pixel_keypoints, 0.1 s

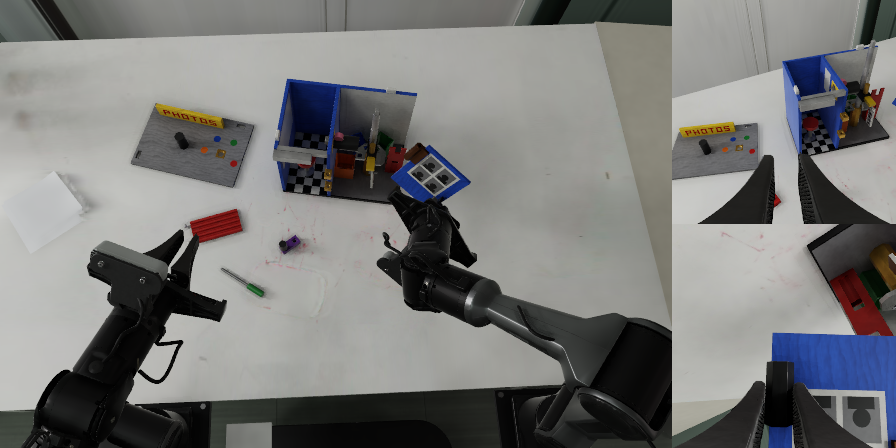R 161 -24 882, 23 -42 88, -76 -64 -11, 15. L -188 25 678, 27 -69 67, 94 33 -4, 13. Camera 957, 1 -35 -94

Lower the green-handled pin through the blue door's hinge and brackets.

R579545537594493525583484529 L301647500360536500340525500
